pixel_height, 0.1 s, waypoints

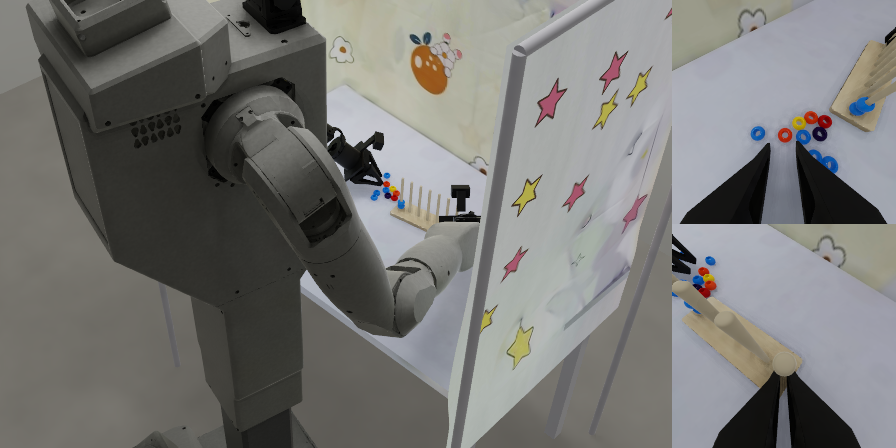R 289 1534 1598, -1 67 75, 100 1 1, 7. L 109 1539 1787, 74 68 0, 0 0 -100, 29. Base. Camera 1563, 0 69 72, 100 0 0

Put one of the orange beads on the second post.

R454229027499499501496 L378182014500499500501 B499500500
